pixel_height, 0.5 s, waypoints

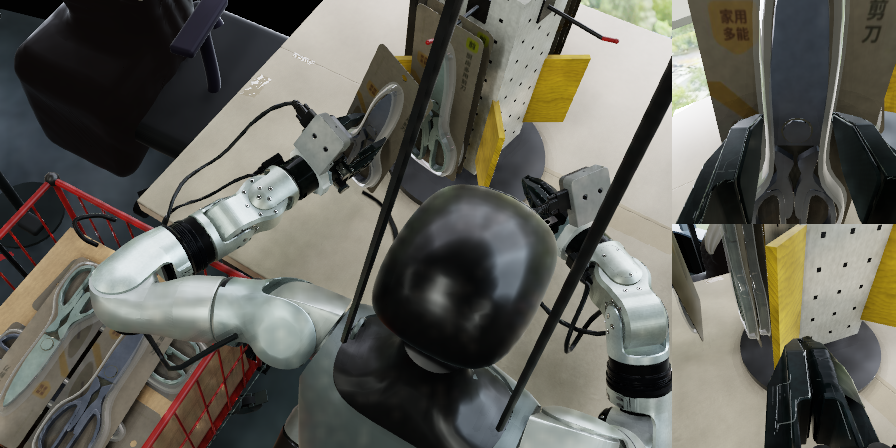R 239 700 481, -42 18 89, 90 1 43, 0. L 41 685 553, 75 4 66, 63 25 -74, 38. Camera 870, 0 86 52, 100 0 0

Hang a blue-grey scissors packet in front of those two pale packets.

R529185170500500500500 L404127222485513471462
